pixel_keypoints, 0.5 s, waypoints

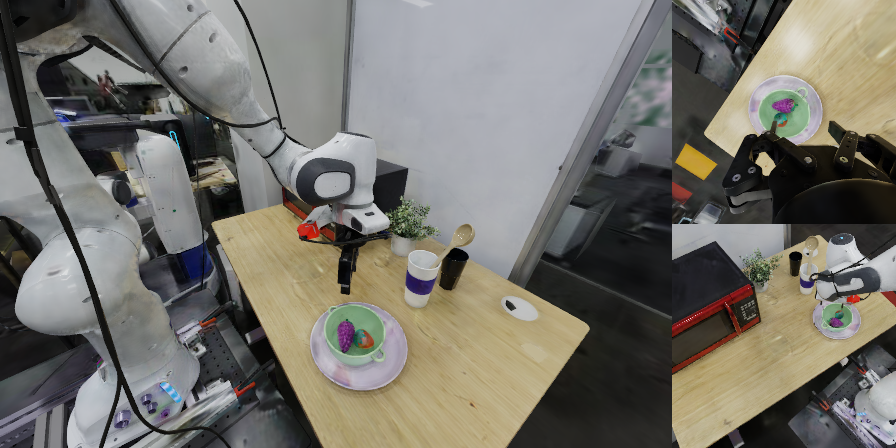R 31 143 627, -3 91 42, 23 -40 89, 88. Camera 606, 0 -86 -51

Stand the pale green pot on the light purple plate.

R515522497508607497516568498
